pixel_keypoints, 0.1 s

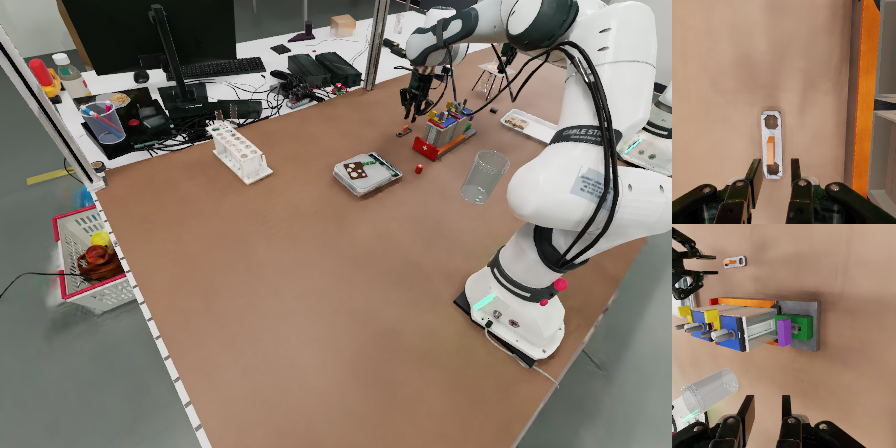R 614 -577 1159, -39 90 21, 55 4 83, 27. L 282 -404 1187, -8 66 74, 70 57 -43, 28. Camera 672, 8 -66 -75

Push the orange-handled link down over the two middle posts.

R681221503664265499665275506 L580297507578348505566339509
